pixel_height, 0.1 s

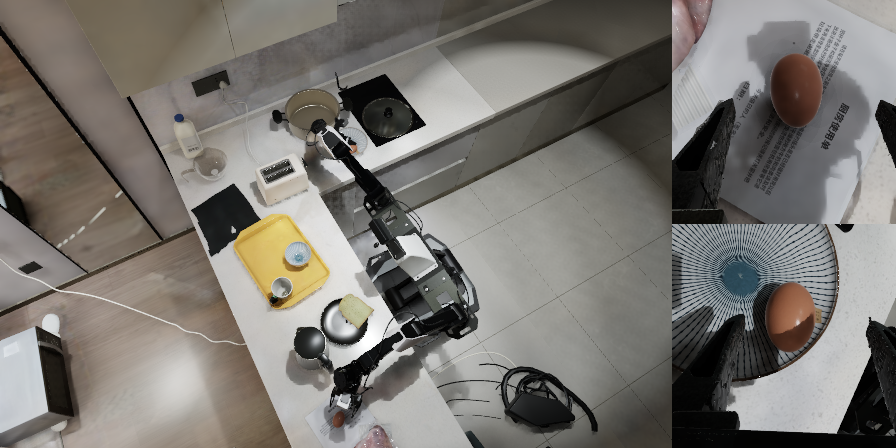R 62 1774 1397, 59 72 36, 76 -35 -54, 72. L 21 1789 175, -30 67 -68, -91 0 41, 81. Camera 1865, 0 88 47, 100 0 0

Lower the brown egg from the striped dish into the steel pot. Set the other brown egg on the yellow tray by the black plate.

R348143091500500500501 L342410074500500500499
